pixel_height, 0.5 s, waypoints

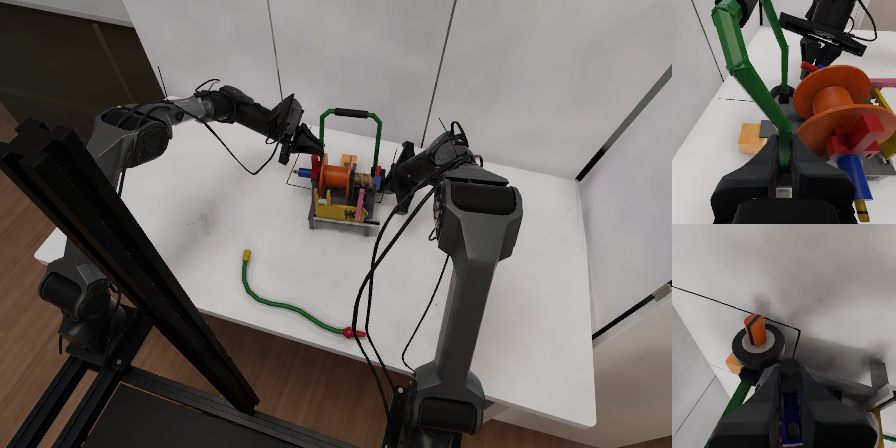R 122 725 613, -38 85 35, -14 33 -94, 15. L -38 675 687, 87 47 -13, -16 2 -99, 10. Camera 799, 0 82 57, 100 0 0

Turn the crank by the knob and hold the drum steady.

R389188073501501500485 L318148122499499501490
